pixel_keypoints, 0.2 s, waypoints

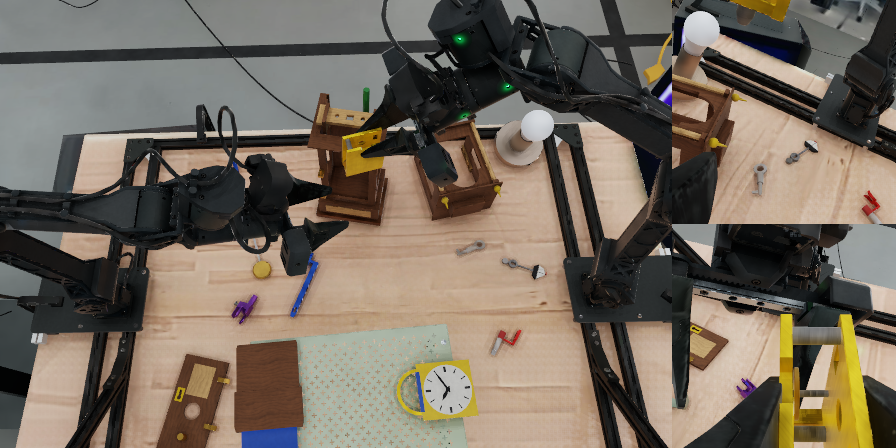R 41 -104 683, -83 39 39, -26 -90 33, 24. L -6 -22 752, 93 -12 36, 33 70 -63, 66. Camera 1009, -4 -41 -91

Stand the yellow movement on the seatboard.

R616335504538425501532407489 L410510514501544496490469497
